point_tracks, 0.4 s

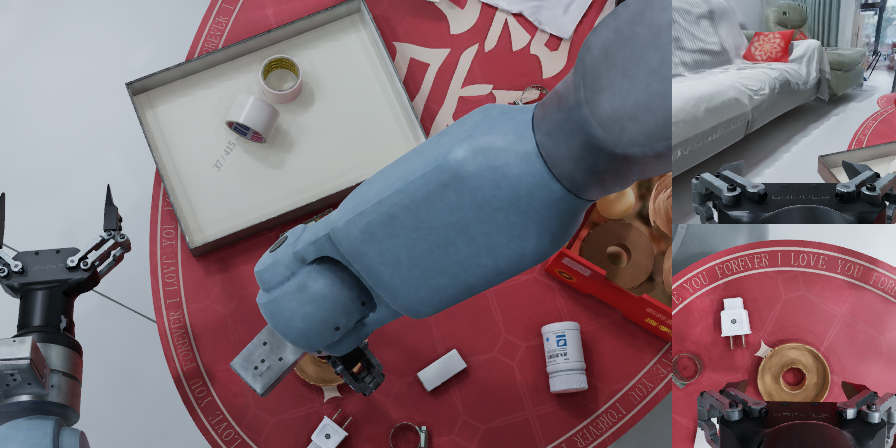R -11 128 1074, 1 26 97, -71 -68 19, 100. L -281 -36 1021, -8 -84 53, 100 -8 3, 104. Camera 1101, 0 -27 -96
0: (322.8, 327.4, 0.958)
1: (366.0, 385.9, 1.063)
2: (285.4, 306.1, 1.086)
10: (47.8, 292.7, 0.957)
11: (118.0, 183.1, 1.023)
12: (-5.6, 192.5, 1.019)

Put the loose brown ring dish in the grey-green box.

0: (322.7, 329.2, 0.973)
1: (365.8, 387.0, 1.077)
2: (285.7, 307.9, 1.100)
